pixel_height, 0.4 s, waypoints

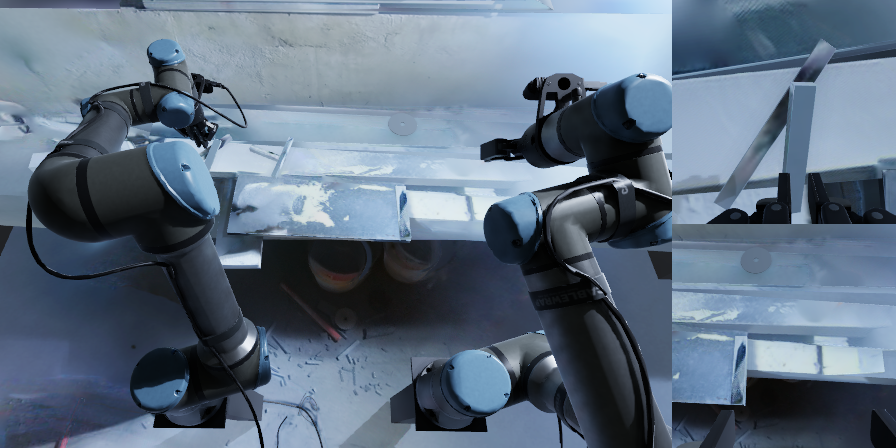R 328 598 462, -1 88 48, 100 1 1, 87. L -386 902 747, -2 100 3, 98 2 -18, 15. Camera 1033, 0 88 47, 100 0 0

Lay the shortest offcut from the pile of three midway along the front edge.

R510157435500500500501 L208153094519506520528
